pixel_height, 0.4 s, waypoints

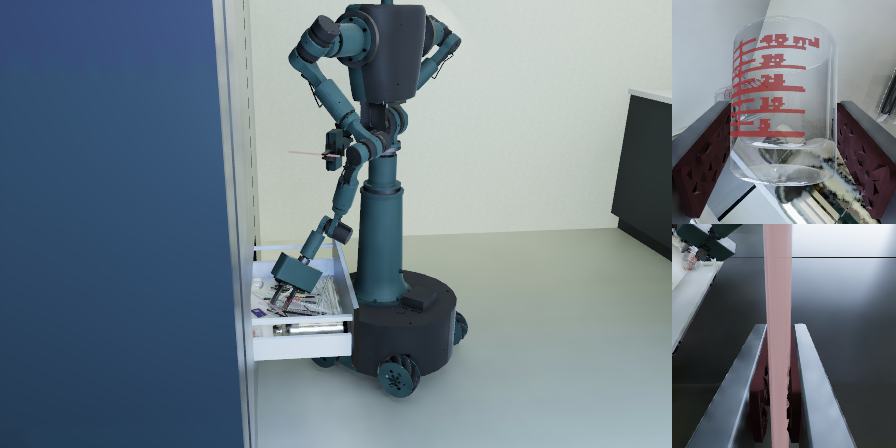R -42 524 2187, -33 0 -95, 1 -100 0, 5. L -171 849 1622, -49 82 -31, 67 58 47, 42. Base. Camera 943, 0 34 94, 100 0 0

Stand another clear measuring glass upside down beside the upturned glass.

R325156419500500500498 L274306090454568472494 B500500500
